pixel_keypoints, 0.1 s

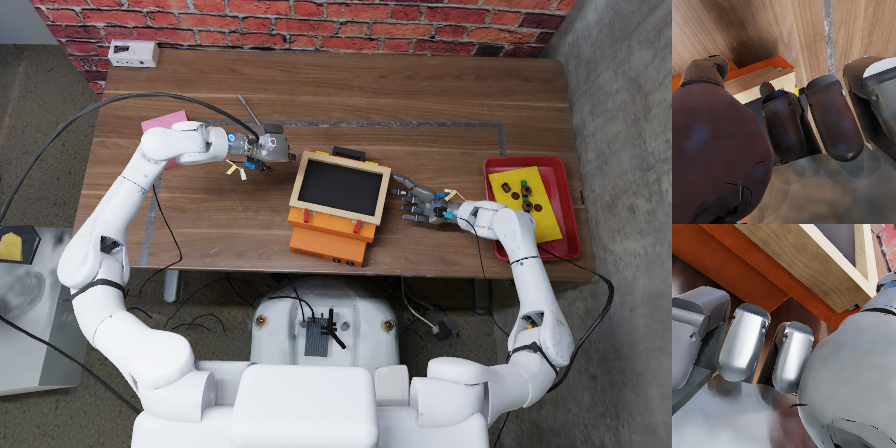R 158 -98 1314, -92 -37 13, 0 -32 -95, 92, tips -33 -105 249, -33 -214 250, -3 -137 150, 18 -140 143, 34 -152 127. L -153 -158 1250, -6 10 99, 86 -50 10, 35, tips -47 144 238, -46 187 238, -19 146 142, 0 150 132, 19 159 122. Camera 1306, 1 -32 -95

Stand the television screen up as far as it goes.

R591468500548456502552431496t500500500i500501500 L439385521447394519432407519t500500500i500500500
